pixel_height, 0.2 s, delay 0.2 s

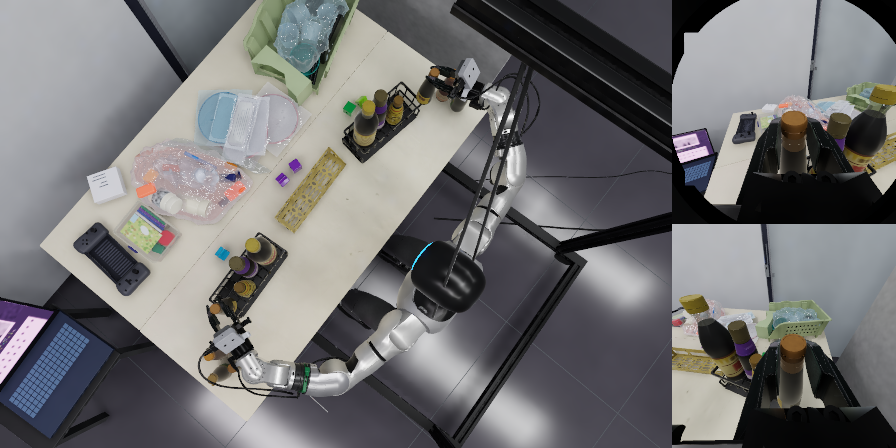R 236 1138 563, -86 15 48, 49 0 87, 23. L -286 1133 -11, -57 3 82, 82 0 57, 24. Camera 1410, 0 99 16, 100 0 0

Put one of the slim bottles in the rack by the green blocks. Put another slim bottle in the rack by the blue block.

R411070266499499499477 L208293262496500497476
